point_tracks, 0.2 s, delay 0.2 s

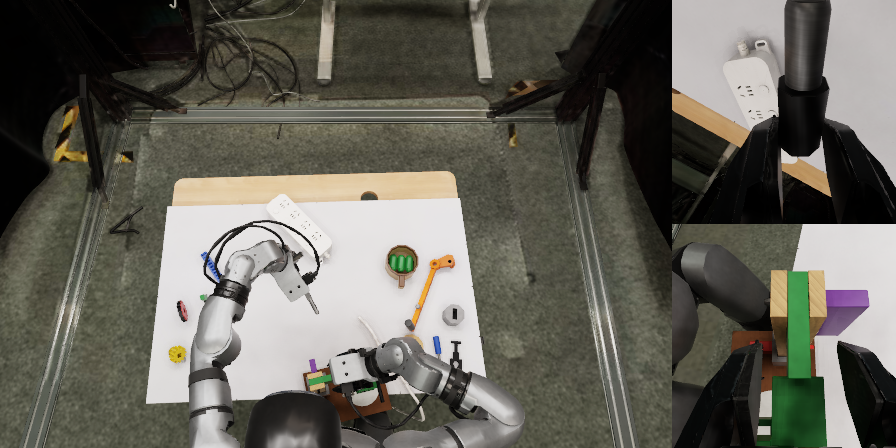R -3 306 950, -70 41 58, -23 -90 37, 41. L -106 85 1068, 16 13 98, -84 54 6, 22. Camera 1196, -1 -38 -92
0: (379.7, 361.9, 0.881)
1: (338.1, 392.3, 0.939)
2: (331.2, 361.1, 0.962)
10: (273.9, 258.5, 0.950)
11: (281.4, 266.8, 1.069)
12: (296.9, 256.9, 1.066)

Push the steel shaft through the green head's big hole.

0: (378.8, 362.2, 0.888)
1: (335.4, 382.1, 0.954)
2: (333.1, 372.0, 0.962)
10: (273.3, 258.0, 0.950)
11: (284.4, 263.7, 1.068)
12: (291.9, 259.0, 1.067)
